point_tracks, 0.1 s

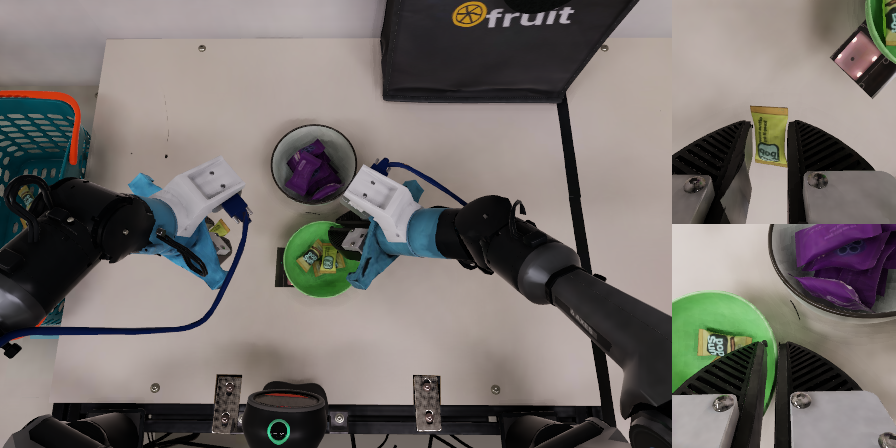R 8 8 676, -63 -1 77, 50 -77 40, 6. L -169 15 641, 16 7 98, 65 74 -16, 22. Camera 847, -1 -27 -96
0: (403.4, 231.5, 0.583)
1: (336.8, 236.9, 0.671)
2: (345.9, 222.6, 0.682)
10: (166.3, 229.8, 0.523)
11: (221.4, 246.9, 0.637)
12: (202.5, 223.9, 0.644)

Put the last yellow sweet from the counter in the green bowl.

0: (403.4, 231.6, 0.583)
1: (337.9, 235.2, 0.672)
2: (344.8, 224.3, 0.680)
10: (209.8, 253.1, 0.493)
11: (267.0, 250.4, 0.606)
12: (257.5, 238.7, 0.609)
